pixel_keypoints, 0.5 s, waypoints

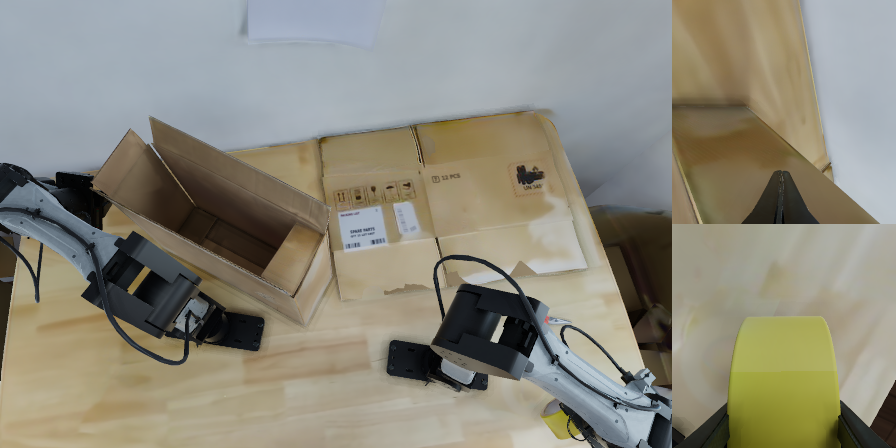R 429 323 783, 22 21 95, 56 77 -29, 45. L -418 -50 836, 19 -20 96, 11 -97 -23, 0. Camera 970, 0 -36 -93

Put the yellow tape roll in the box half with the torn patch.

R790686455770667448782679462 L225476500275452500275467500
